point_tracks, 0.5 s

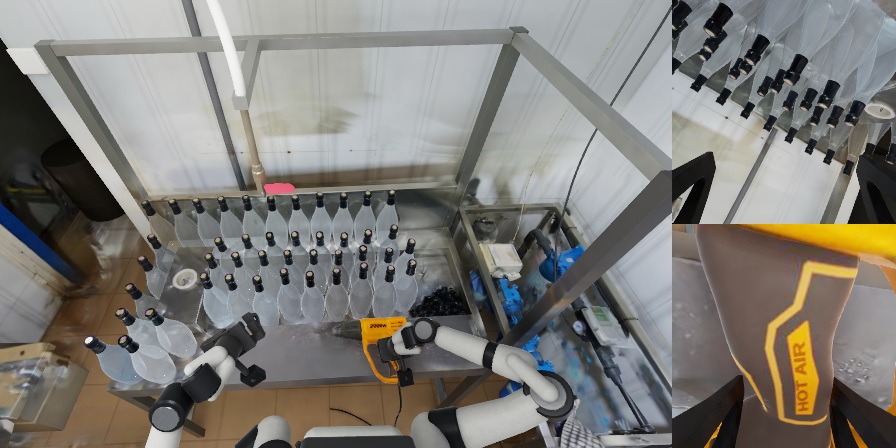R 179 418 1076, -4 52 85, -98 16 -14, 52. L -236 254 815, -1 -18 98, -83 56 9, 90. Camera 1158, 0 -65 -76
0: (398.3, 344.7, 0.974)
1: (401.5, 350.0, 1.081)
2: (380.5, 354.6, 1.071)
10: (225.0, 354.4, 0.697)
11: (223.0, 338.4, 0.820)
12: (258.5, 315.0, 0.810)

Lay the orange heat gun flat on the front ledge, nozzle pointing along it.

0: (375.6, 346.1, 0.973)
1: (375.1, 352.8, 1.077)
2: (366.2, 354.8, 1.073)
10: (225.0, 354.4, 0.697)
11: (223.0, 338.4, 0.820)
12: (258.4, 315.1, 0.810)
